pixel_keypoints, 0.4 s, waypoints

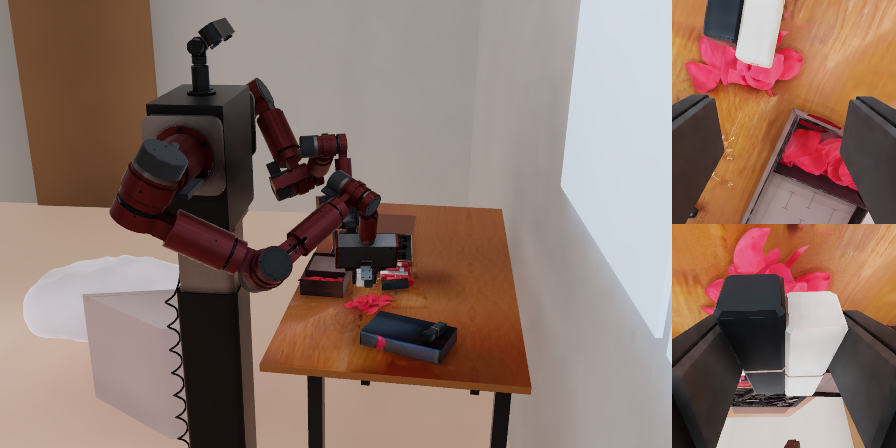R 71 133 1854, -2 65 76, -100 1 -3, 40. L 33 67 1928, 6 99 10, -97 8 -22, 53. Camera 867, 0 -94 -34

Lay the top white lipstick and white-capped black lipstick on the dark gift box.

R538582445558632436540624451 L510470500500540500525536500
